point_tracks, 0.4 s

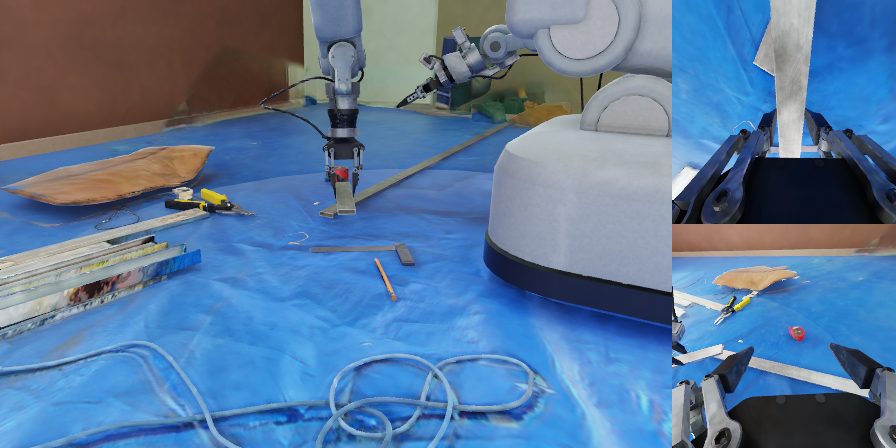R 174 -325 1462, -81 45 37, 26 -30 92, 101. L 19 -69 1208, 2 97 23, 100 -2 2, 38. Camera 397, 0 -95 -32
0: (438.2, 81.4, 1.417)
1: (396.2, 107.7, 1.406)
2: (402.7, 103.4, 1.518)
10: (343.7, 140.1, 1.180)
11: (357.1, 193.3, 1.209)
12: (331.6, 193.8, 1.208)

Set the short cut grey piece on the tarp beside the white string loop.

10: (322.6, 139.3, 1.179)
11: (329.3, 192.1, 1.212)
12: (321.2, 193.2, 1.204)
